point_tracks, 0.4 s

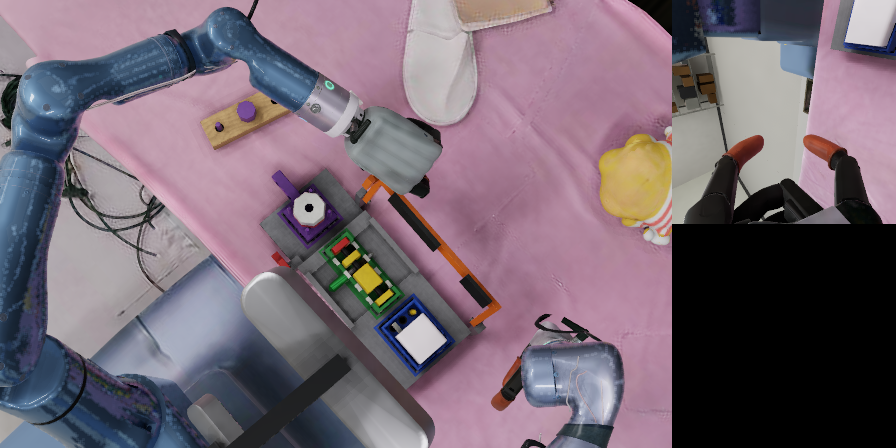R 204 207 1148, -43 74 52, 43 -33 84, 40, tips 28 99 120, 23 131 140, 4 69 73, -14 77 68, -33 79 67. L 88 -87 1241, 24 -10 97, 72 68 -11, 44, tips -17 89 124, -3 127 151, 7 71 81, 25 77 72, 45 80 77. Camera 1374, 0 -15 -99
0: (557.2, 325.7, 1.086)
1: (496.3, 405.4, 1.122)
2: (510.2, 381.6, 1.173)
3: (0.028, 0.099, 0.120)
4: (0.023, 0.131, 0.140)
5: (0.004, 0.069, 0.073)
6: (-0.014, 0.077, 0.068)
7: (-0.033, 0.079, 0.067)
10: (385.7, 161.0, 1.125)
11: (420.2, 174.5, 1.238)
12: (385.0, 142.0, 1.244)
13: (-0.017, 0.089, 0.124)
14: (-0.003, 0.127, 0.151)
15: (0.007, 0.071, 0.081)
16: (0.025, 0.077, 0.072)
17: (0.045, 0.080, 0.077)

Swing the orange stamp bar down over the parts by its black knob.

0: (556.9, 325.6, 1.085)
1: (495.4, 406.5, 1.120)
2: (510.6, 380.5, 1.175)
6: (-0.014, 0.077, 0.067)
10: (385.8, 161.9, 1.125)
11: (408.4, 163.8, 1.239)
12: (397.3, 153.6, 1.242)
13: (-0.018, 0.094, 0.118)
14: (-0.002, 0.120, 0.149)
